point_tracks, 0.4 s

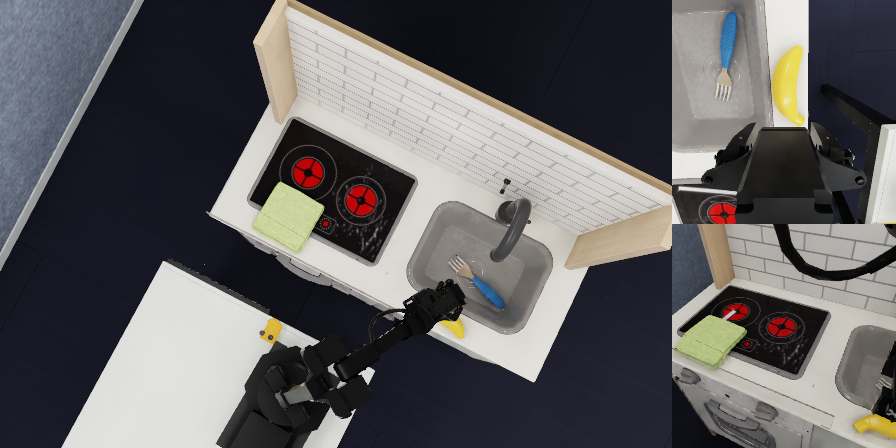R 177 148 1348, -1 12 99, -50 86 -11, 55. Camera 1445, 1 -13 -99
0: (443.6, 304.3, 1.229)
1: (443.1, 287.3, 1.352)
2: (423.2, 323.2, 1.344)

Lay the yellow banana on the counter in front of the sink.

0: (434.2, 297.1, 1.220)
1: (434.8, 280.3, 1.343)
2: (415.6, 317.1, 1.335)
